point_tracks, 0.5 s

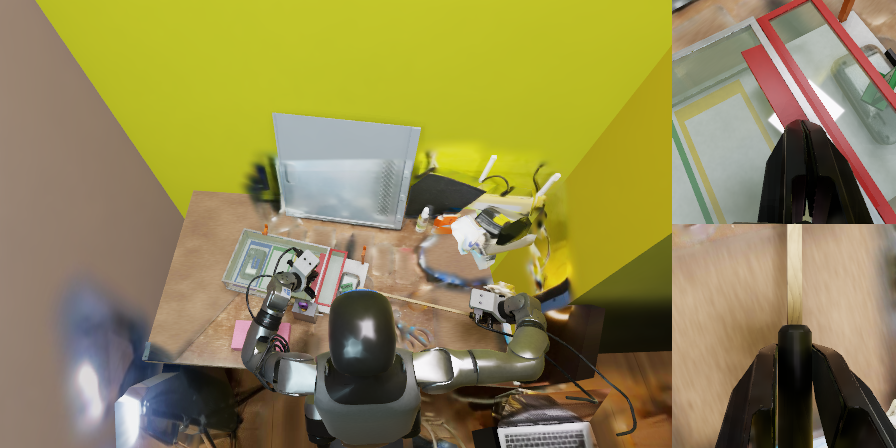R 385 253 1106, -41 34 85, 29 -83 48, 18. L -58 145 1165, 51 -7 85, 71 60 -37, 0. Camera 1156, -2 -50 -87
0: (510.2, 309.1, 1.004)
1: (475.4, 322.8, 1.096)
2: (477.2, 309.7, 1.115)
10: (290.6, 282.5, 1.062)
11: (318.3, 276.5, 1.161)
12: (313.6, 272.0, 1.168)

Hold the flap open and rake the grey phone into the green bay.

0: (500.2, 306.6, 1.010)
1: (467.5, 317.9, 1.106)
2: (468.4, 311.1, 1.116)
10: (290.6, 282.7, 1.063)
11: (318.0, 277.4, 1.163)
12: (313.2, 272.9, 1.170)
